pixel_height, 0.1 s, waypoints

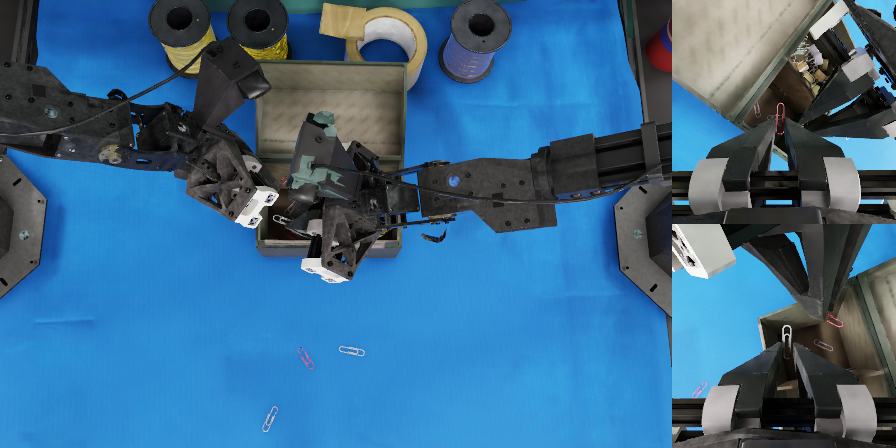R -33 684 163, -69 72 4, 22 16 96, 7. L -61 660 202, 61 79 2, 56 -42 -72, 6. Camera 781, 2 97 23, 100 -2 0

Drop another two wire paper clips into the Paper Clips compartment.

R293220103500500502493 L273181123500499499494
